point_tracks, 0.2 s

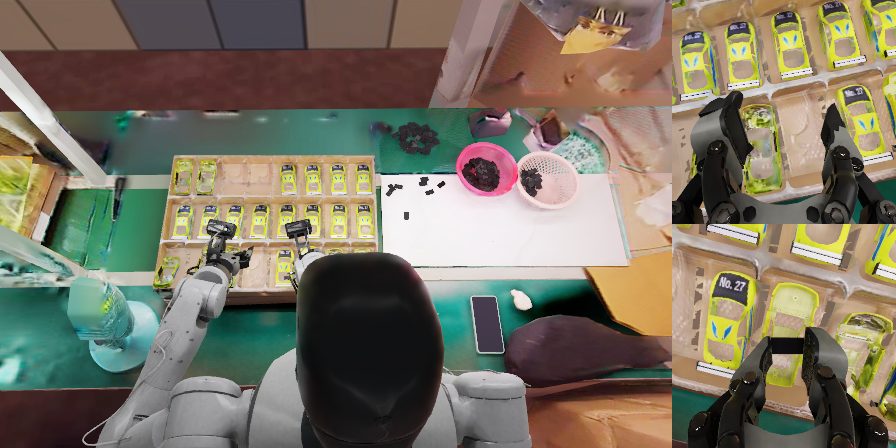R -79 102 1209, -16 -5 99, 96 -22 14, 27. L -271 64 1160, 14 -42 90, 98 18 -7, 65. Camera 1281, 1 -39 -92
0: (313.0, 265.4, 1.091)
1: (300.7, 261.1, 1.206)
2: (316.6, 257.2, 1.212)
10: (222.1, 269.3, 1.052)
11: (253.4, 250.0, 1.157)
12: (224.0, 244.4, 1.162)

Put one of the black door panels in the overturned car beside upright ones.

0: (311.5, 265.1, 1.096)
1: (304.3, 261.0, 1.213)
2: (311.0, 259.5, 1.216)
10: (222.1, 269.3, 1.052)
11: (253.2, 249.9, 1.157)
12: (224.2, 244.4, 1.162)
